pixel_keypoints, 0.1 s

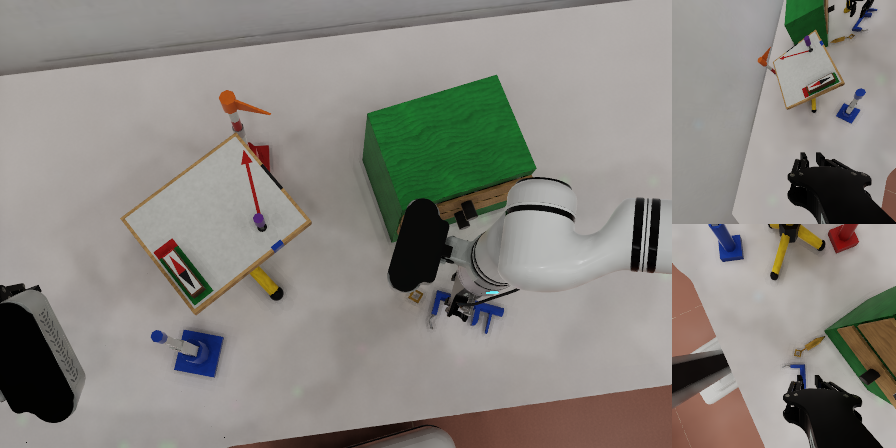R 157 86 890, -3 24 97, 31 -92 24, 26. L -311 86 707, -5 -28 96, 33 90 28, 22. Camera 935, 0 -26 -97

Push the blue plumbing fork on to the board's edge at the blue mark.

R637578502615633500624577502 L151706500209647499192601501
